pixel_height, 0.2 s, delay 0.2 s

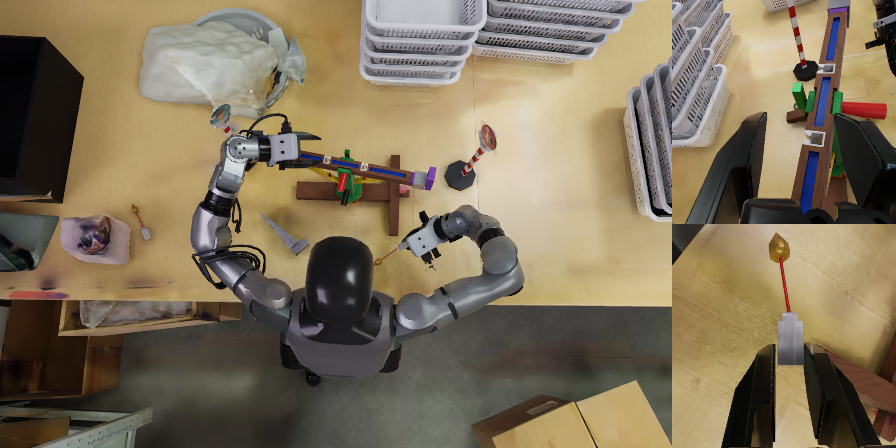R 173 1240 226, -60 78 -16, -47 -19 86, 15. L -41 1043 388, 91 39 13, 2 27 -96, 41. Camera 1340, 0 98 22, 100 0 0

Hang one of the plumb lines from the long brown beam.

R403238127518480493485 L317151297500500500501
